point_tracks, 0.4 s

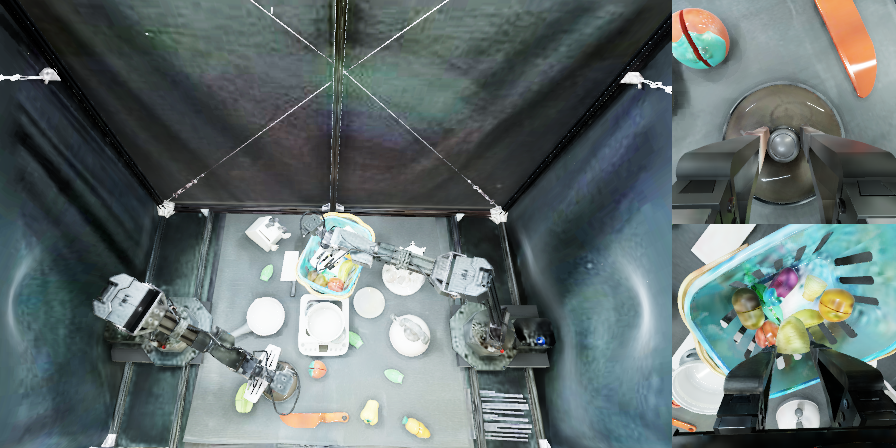R -3 105 1168, -6 29 96, 73 -65 24, 33. L -164 459 1135, 42 56 72, -40 82 -41, 24. Camera 1255, 2 -43 -90
0: (337.5, 250.2, 1.053)
1: (328.6, 265.1, 1.161)
2: (341.4, 253.3, 1.174)
10: (256.6, 369.5, 1.049)
11: (276.2, 389.0, 1.126)
12: (283.2, 374.0, 1.144)

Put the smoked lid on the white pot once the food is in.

0: (330.5, 268.2, 0.943)
1: (325.9, 278.1, 1.058)
2: (339.7, 268.0, 1.063)
10: (256.6, 369.4, 1.049)
11: (276.6, 388.1, 1.127)
12: (282.8, 374.9, 1.143)
